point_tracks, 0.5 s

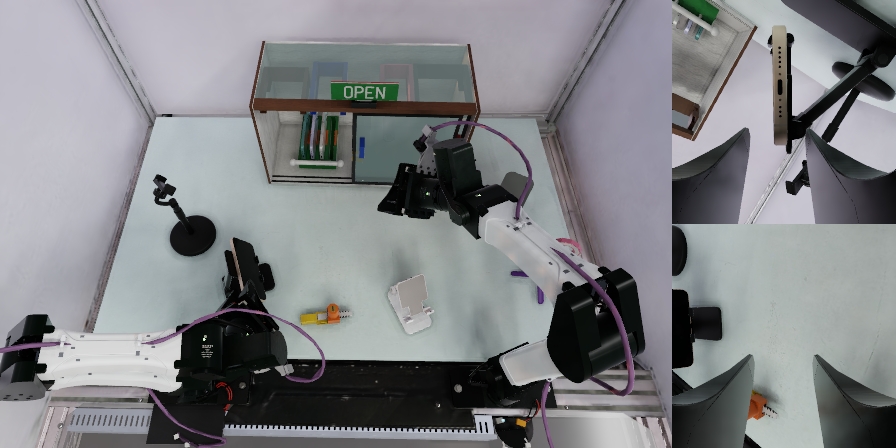R 112 -37 916, -58 -14 80, 80 6 59, 40. L -187 138 899, 11 -39 92, -80 52 31, 39. Camera 955, -2 -51 -86
0: (433.6, 213.3, 0.820)
1: (379.1, 204.9, 0.898)
2: (400.2, 207.4, 0.934)
10: (224.4, 326.7, 0.790)
11: (233.8, 298.1, 0.909)
12: (255.0, 284.6, 0.890)

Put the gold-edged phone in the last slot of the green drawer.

0: (433.6, 213.3, 0.820)
1: (379.2, 204.9, 0.898)
2: (400.2, 207.4, 0.934)
10: (227.8, 323.6, 0.804)
11: (237.5, 296.7, 0.924)
12: (259.0, 283.5, 0.905)
